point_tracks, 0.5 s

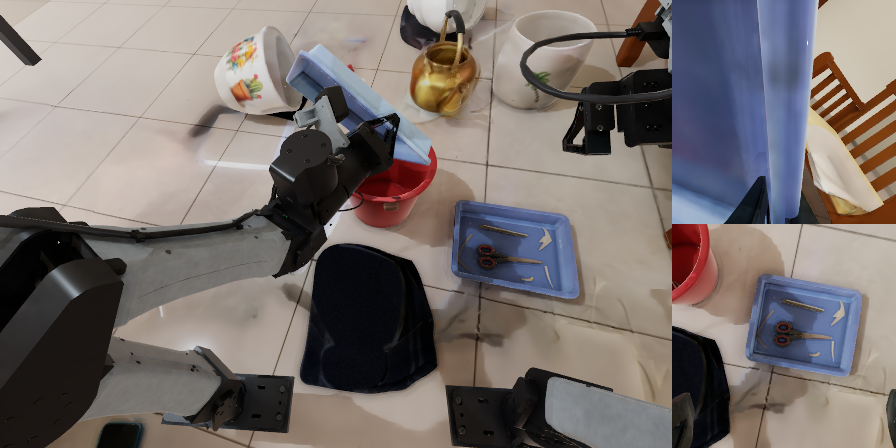R 319 -96 348, 12 7 99, 99 -1 -12, 98. L 81 -154 472, 61 -72 33, 43 -5 -90, 10. Camera 712, -9 -52 -85
0: (747.5, 84.0, 0.229)
1: (562.8, 140.9, 0.355)
2: (678.8, 136.8, 0.340)
10: (341.8, 175.4, 0.432)
11: (395.0, 119.4, 0.459)
12: (383.6, 126.3, 0.485)

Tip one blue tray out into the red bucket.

0: (747.6, 83.9, 0.229)
1: (562.9, 140.8, 0.355)
2: (678.9, 136.6, 0.340)
10: (327.6, 117.9, 0.363)
11: (389.6, 69.0, 0.406)
12: (380.1, 76.6, 0.423)
